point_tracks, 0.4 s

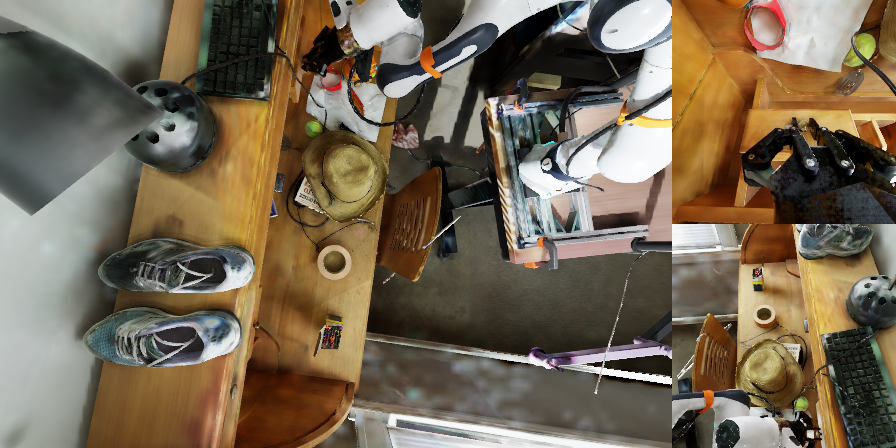R -84 -471 779, -68 -8 73, -18 98 -6, 23. Camera 944, 0 -6 -100
0: (335.0, 45.8, 0.692)
1: (308.5, 55.8, 0.780)
2: (305.8, 69.7, 0.778)

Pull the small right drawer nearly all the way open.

0: (364.1, 49.4, 0.690)
1: (333.8, 62.8, 0.779)
2: (332.6, 69.3, 0.778)
